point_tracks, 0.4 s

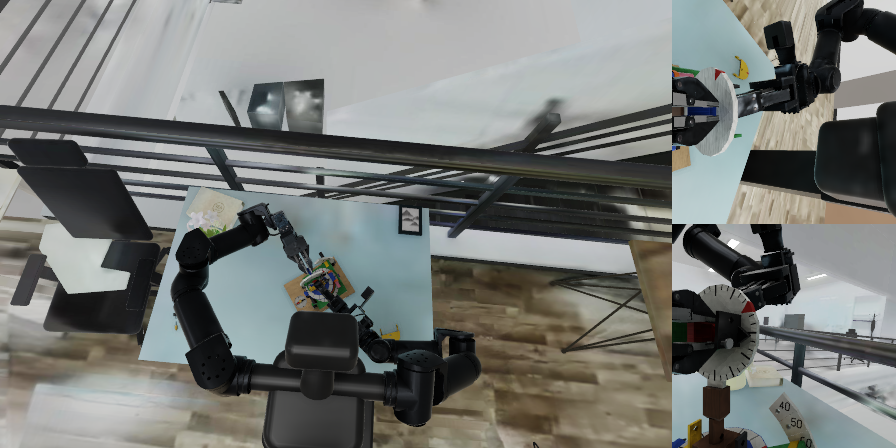R -63 222 1147, -69 -65 32, 10 35 93, 18. L -99 162 1135, 45 88 16, -88 47 -7, 8. Camera 1427, 2 -37 -93
0: (341.8, 309.9, 1.109)
1: (317.8, 284.6, 1.130)
2: (319.4, 286.4, 1.165)
10: (292.3, 240.1, 1.116)
11: (304.7, 271.2, 1.134)
12: (311.6, 267.5, 1.136)

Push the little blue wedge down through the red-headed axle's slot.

0: (341.8, 309.9, 1.109)
1: (318.2, 285.0, 1.138)
2: (319.1, 285.9, 1.156)
10: (292.6, 240.6, 1.119)
11: (305.9, 271.0, 1.139)
12: (310.8, 268.3, 1.141)
